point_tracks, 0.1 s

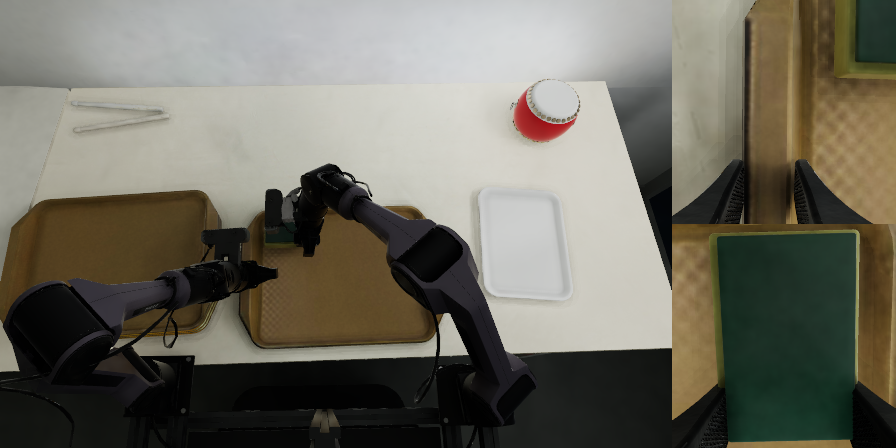R -77 14 960, -25 38 89, -4 -92 38, 57. L -193 103 924, 6 3 100, 100 -7 -5, 27. Camera 942, 2 -36 -93
0: (312.4, 207.6, 0.853)
1: (301.4, 246.5, 0.945)
2: (301.2, 214.3, 0.974)
10: (228.3, 277.6, 0.805)
11: (256.4, 271.8, 0.923)
12: (234.6, 273.2, 0.926)

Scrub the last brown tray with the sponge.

0: (310.2, 206.8, 0.857)
1: (299.2, 236.0, 0.958)
2: (298.8, 221.2, 0.970)
10: (228.3, 277.6, 0.805)
11: (250.1, 272.2, 0.924)
12: (240.8, 272.8, 0.925)
